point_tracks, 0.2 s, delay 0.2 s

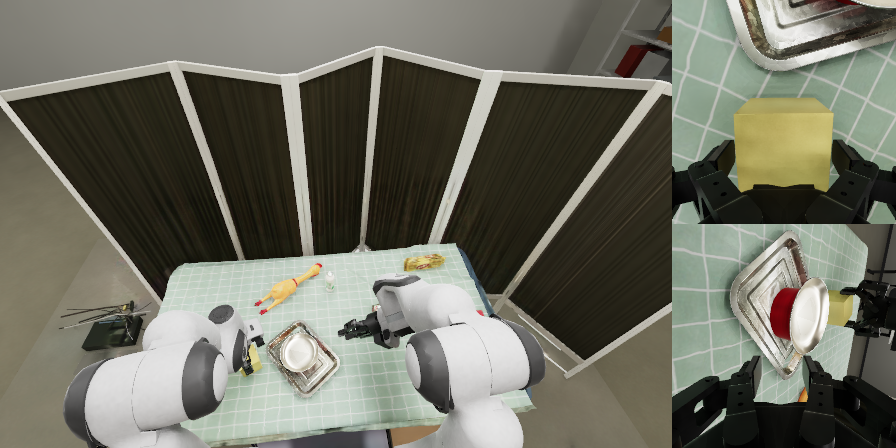R 35 391 1073, -79 45 41, -60 -48 -64, 38. L -319 482 1083, 1 70 71, 47 62 -62, 85. Camera 1161, 0 -70 -71
0: (374.8, 323.9, 1.024)
1: (350.7, 336.3, 1.092)
2: (341.2, 332.4, 1.055)
10: (238.7, 344.9, 0.998)
11: (251.1, 372.6, 1.051)
12: (242.6, 346.2, 1.116)

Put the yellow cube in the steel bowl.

0: (374.5, 323.6, 1.024)
1: (350.4, 336.0, 1.093)
2: (340.9, 332.1, 1.055)
10: (238.6, 344.8, 0.997)
11: (249.3, 367.1, 1.063)
12: (244.0, 350.8, 1.103)
